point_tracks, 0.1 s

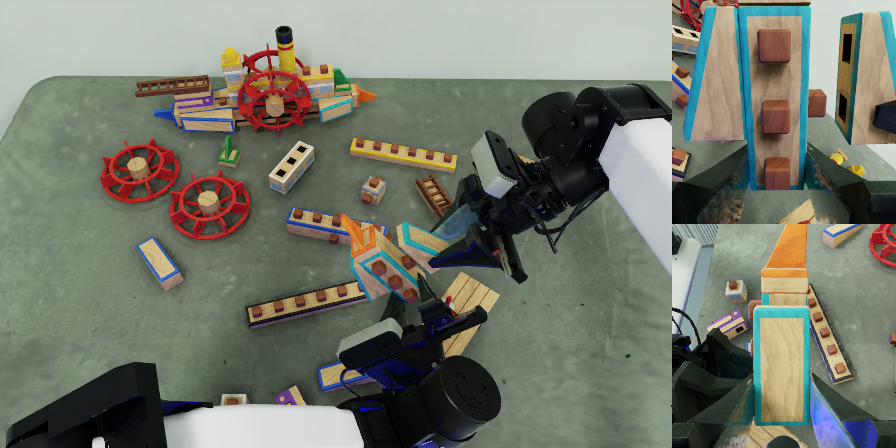R 115 29 598, -75 48 45, -1 -69 72, 31. L 90 78 635, 1 -69 72, 77 -46 -45, 31. Camera 708, 0 -58 -81
0: (533.1, 196.9, 0.544)
1: (439.7, 266.3, 0.580)
2: (433.1, 233.6, 0.617)
10: (420.8, 377.6, 0.549)
11: (427.9, 279.6, 0.624)
12: (392.8, 296.5, 0.646)

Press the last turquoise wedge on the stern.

0: (533.0, 196.3, 0.543)
1: (436.9, 255.0, 0.590)
2: (434.3, 242.2, 0.604)
10: (420.8, 377.4, 0.548)
11: (416.9, 284.8, 0.630)
12: (403.2, 291.4, 0.639)
